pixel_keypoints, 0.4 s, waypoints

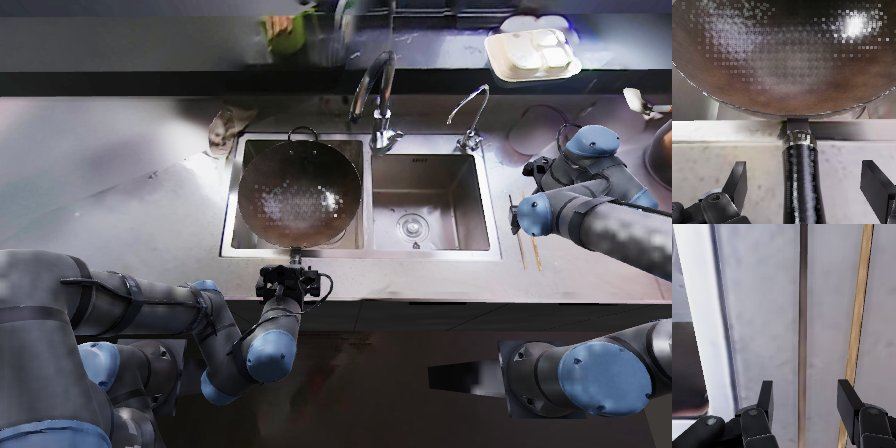R 493 16 911, 1 56 83, 100 0 -1, 45. L -105 113 853, 0 -36 93, 100 0 0, 76. Camera 1085, -1 -40 -92

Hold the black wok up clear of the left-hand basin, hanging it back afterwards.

R709468500673509500700509500 L452608516476567514440567514
